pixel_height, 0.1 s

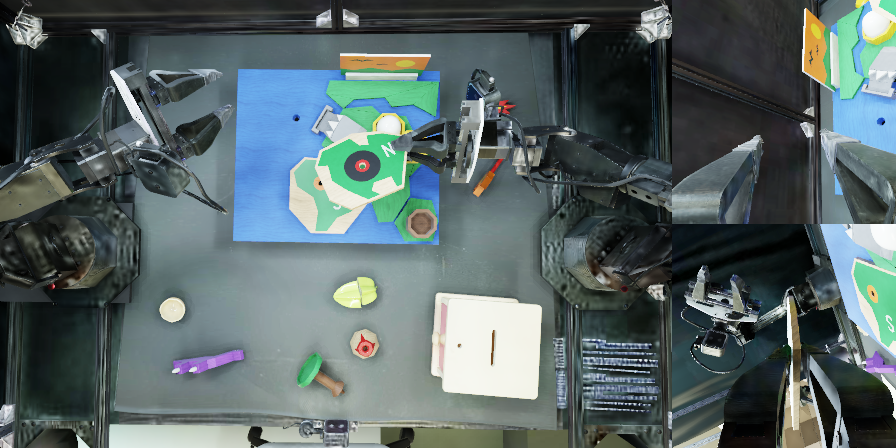R 76 653 146, -99 14 8, 11 92 -38, 5. L -164 580 200, 80 32 51, 12 75 -65, 40. Camera 861, -2 100 5, 100 2 0

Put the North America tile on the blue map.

R387119228489517503495 L219111279512517494501
